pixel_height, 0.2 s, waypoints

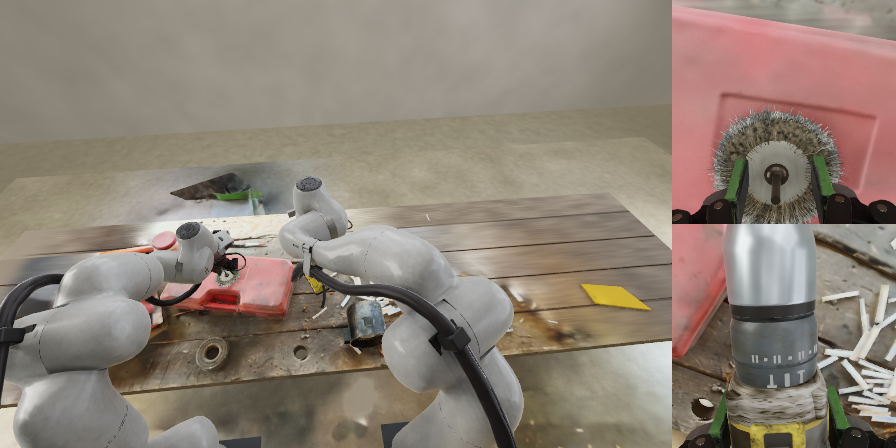R -87 813 590, -4 100 7, 86 0 50, 58. L -445 962 614, -2 98 21, 99 0 10, 43. Camera 1083, -1 74 67, 100 1 0

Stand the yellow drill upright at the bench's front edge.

R314254264500500500460 L226271124500500500504
